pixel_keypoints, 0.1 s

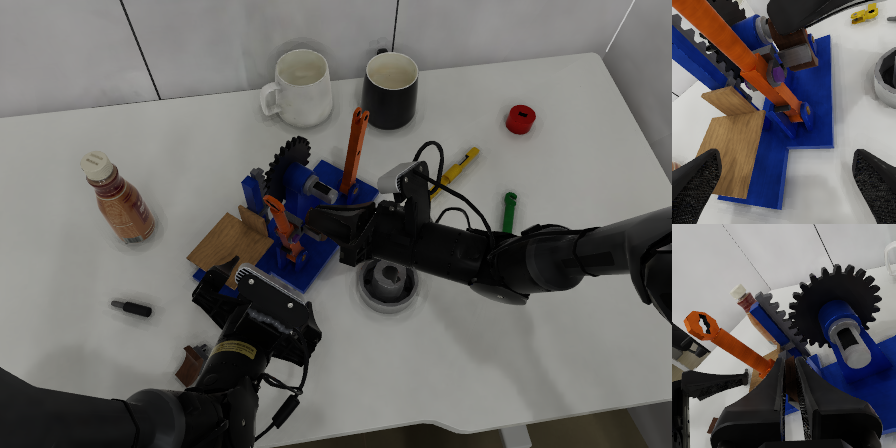R -17 -9 650, -89 -25 39, 46 -35 82, 7. L -83 80 661, 12 -45 89, 82 55 16, 100. Camera 687, 0 -50 -86

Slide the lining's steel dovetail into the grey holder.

R577525502481492506488483497 L407692500473634500392558500
